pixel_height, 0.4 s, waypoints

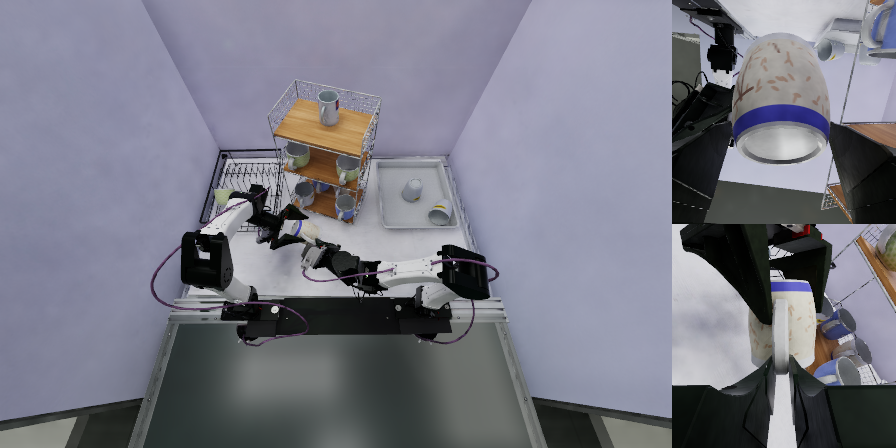R -75 763 366, -71 16 68, 49 -58 65, 13. L -123 760 415, 80 59 -10, 6 8 99, 91. Camera 956, -1 87 50, 100 1 0

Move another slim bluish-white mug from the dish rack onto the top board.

R314241201503500491487 L298229203498501500501
